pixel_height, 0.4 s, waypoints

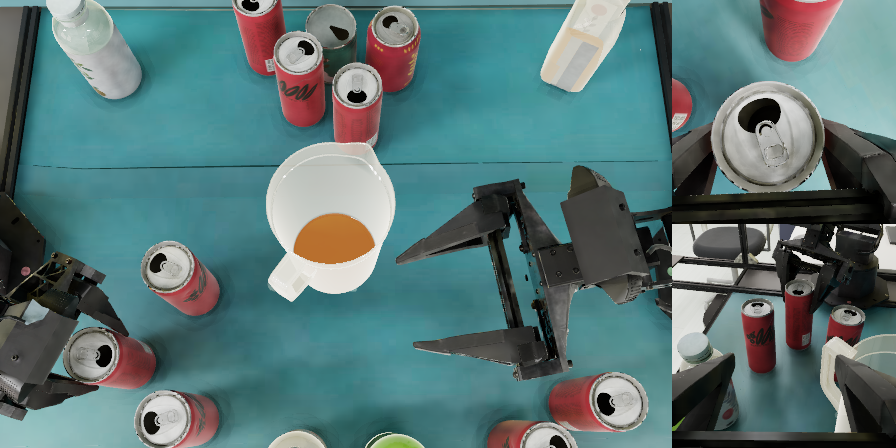R 61 531 92, -96 21 -16, -17 -1 99, 64. L -244 693 61, 52 81 -25, -43 -1 -90, 55. Camera 807, -1 96 28, 100 1 0

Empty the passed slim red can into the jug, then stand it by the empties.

R419299277500500500501 L082353174500501500489
